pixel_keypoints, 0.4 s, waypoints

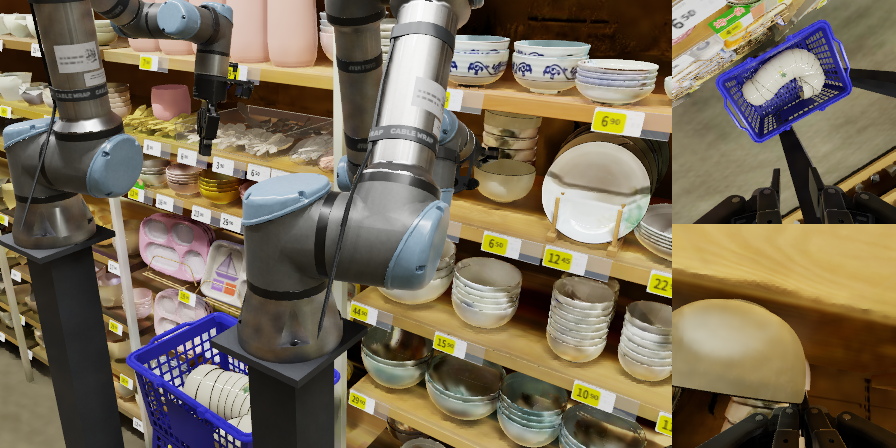R 321 -140 1380, 46 13 88, -88 -3 47, 4. L -303 -171 1414, -12 98 17, 39 20 -90, 29. Camera 485, 0 -93 -38

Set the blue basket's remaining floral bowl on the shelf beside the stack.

R627392502645410503638410500 L375312500372392502368389498
